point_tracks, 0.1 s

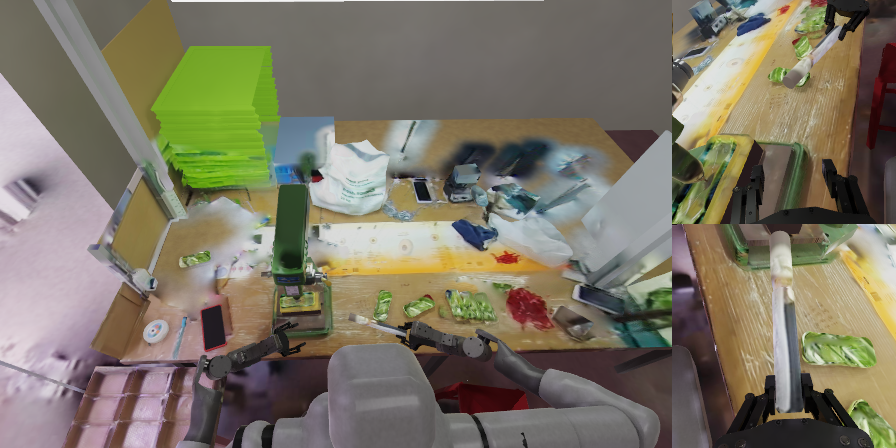R 219 367 1083, -72 4 69, 29 -89 35, 23. L -122 359 1033, 81 -16 56, 39 86 -32, 57. Camera 1173, 0 -62 -78
0: (433.5, 339.8, 1.000)
1: (399.1, 338.7, 1.076)
2: (401.9, 325.9, 1.091)
10: (263.5, 349.2, 0.965)
11: (302.6, 346.7, 1.021)
12: (294.1, 323.6, 1.045)

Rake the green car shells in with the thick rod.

0: (431.7, 337.7, 1.020)
1: (397.3, 334.2, 1.092)
2: (398.0, 328.2, 1.097)
10: (283.6, 340.3, 1.002)
11: (320.3, 344.9, 1.048)
12: (316.6, 321.1, 1.068)
